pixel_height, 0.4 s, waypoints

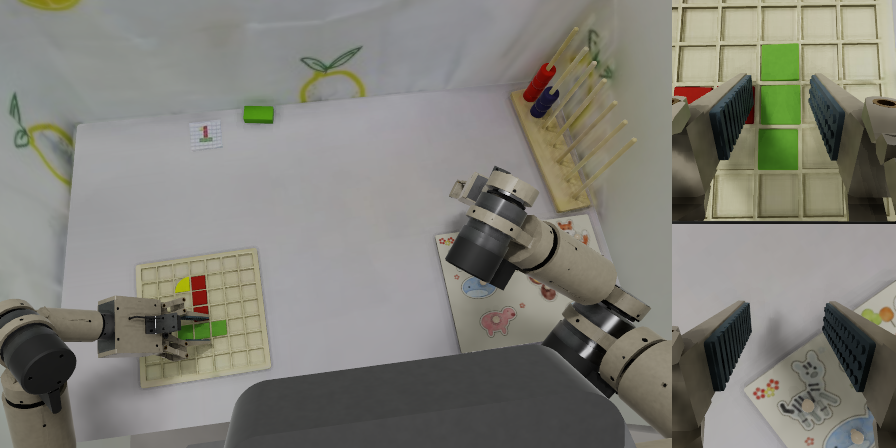R 251 832 317, 16 94 30, 88 0 -47, 44. L -232 880 105, 51 86 8, 15 0 -99, 35. Camera 904, 0 95 32, 100 0 0

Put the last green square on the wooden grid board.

R479204073500500500501 L200329027500500500501
